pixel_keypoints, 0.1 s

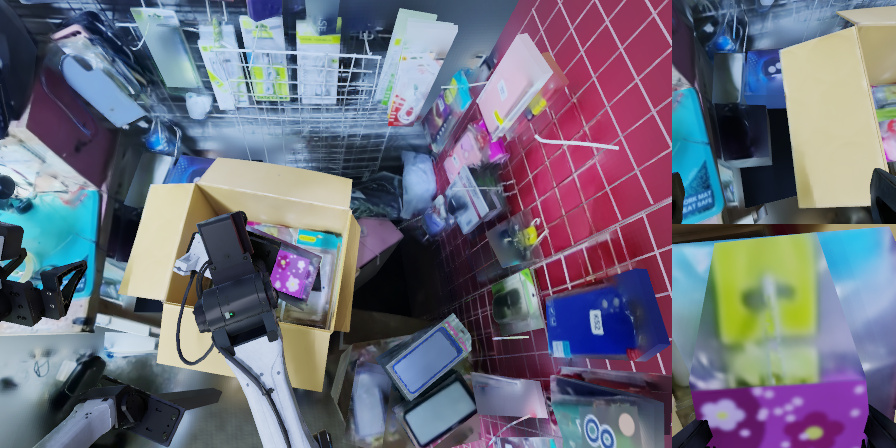R -147 64 656, -14 -12 98, 35 -94 -6, 67. L -417 55 536, 12 -44 89, 98 20 -3, 91. Camera 963, 4 -38 -92

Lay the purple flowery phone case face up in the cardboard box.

R418561570416583553428521566 L137639500
